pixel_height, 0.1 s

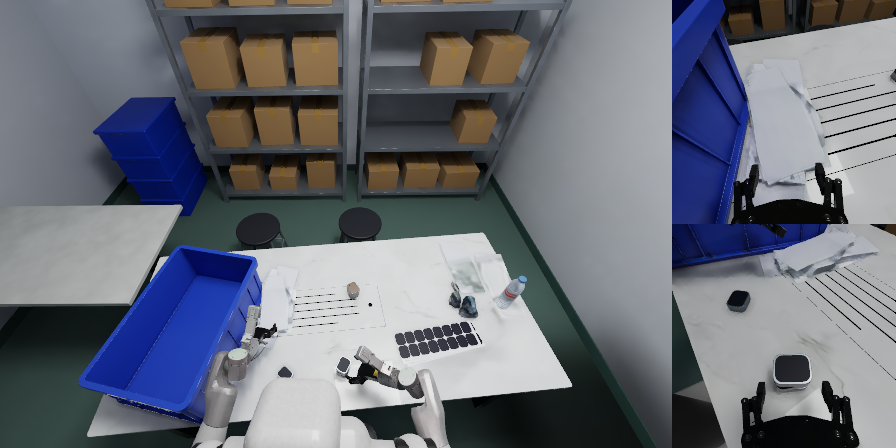R 50 1162 347, -70 61 37, 47 1 88, 70. L -306 1136 501, 9 61 79, 99 2 -14, 70. Camera 1257, -1 73 68, 100 1 0

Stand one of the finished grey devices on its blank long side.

R353368091500500500500
